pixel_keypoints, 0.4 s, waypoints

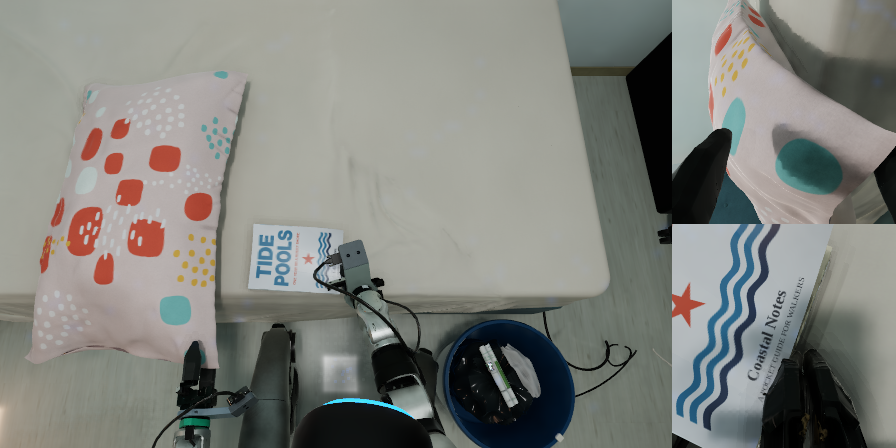R 21 92 919, -27 -42 86, 95 -25 18, 0. L -256 250 808, -7 -85 53, 4 53 85, 78. Camera 915, 0 -30 -96

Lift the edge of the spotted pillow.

R513612502491566501500562501 L352798464368700465352681459
